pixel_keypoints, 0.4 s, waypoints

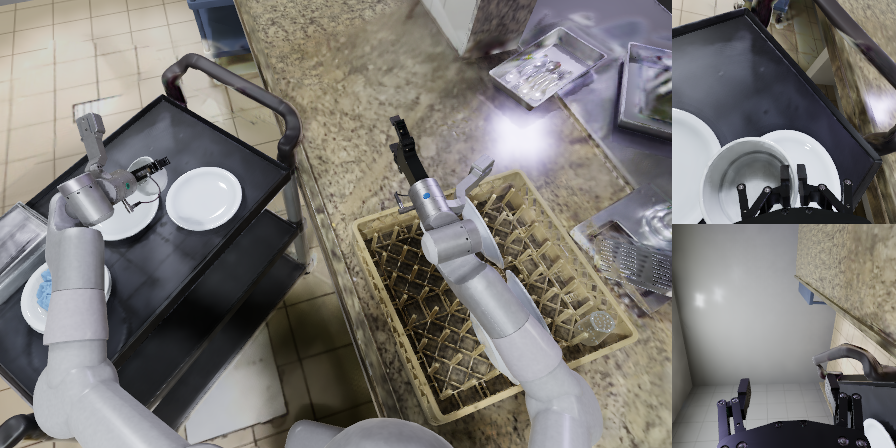R 120 -175 852, -28 -81 52, 10 52 85, 71. L -427 -136 1007, 8 -36 93, 90 -37 -22, 7. Camera 1041, 0 -49 -87

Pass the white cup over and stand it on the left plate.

R583437500560345500559392500 L276449571289433567281438558
